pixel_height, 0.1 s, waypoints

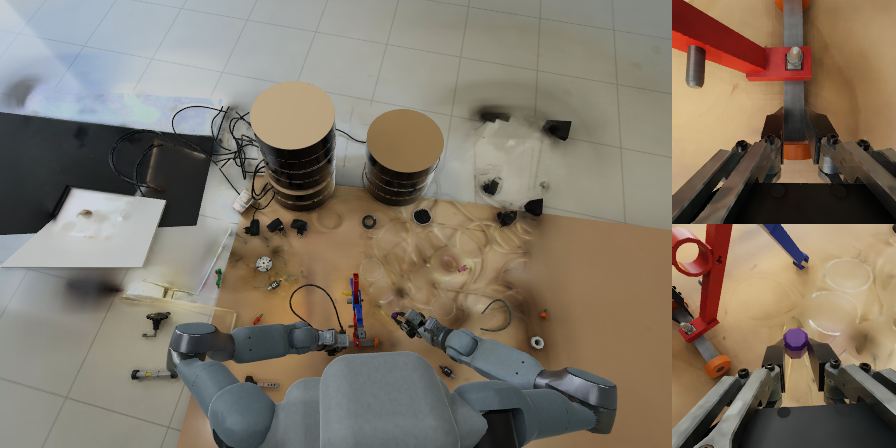R 212 1424 248, -56 71 43, 60 0 80, 21. L 31 1500 158, 51 86 3, 5 0 -100, 18. Camera 1517, 0 92 40, 100 0 0

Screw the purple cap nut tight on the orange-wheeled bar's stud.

R385323099500496501479 L346344017500498500482
